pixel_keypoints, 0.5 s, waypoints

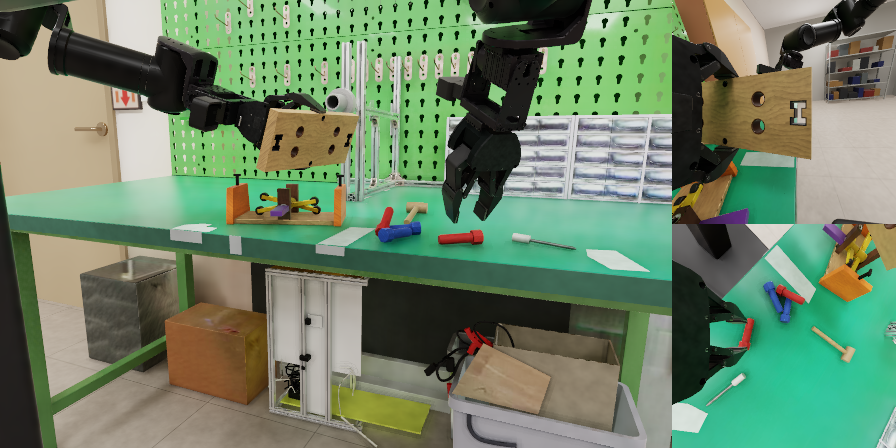R 201 -19 695, -7 83 56, 96 -8 25, 41. L -33 -144 785, 89 39 -23, -29 88 37, 96. Camera 172, 0 -98 -19

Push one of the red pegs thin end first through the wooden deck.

R673371531631483490647475527 L422342500475407490487346510
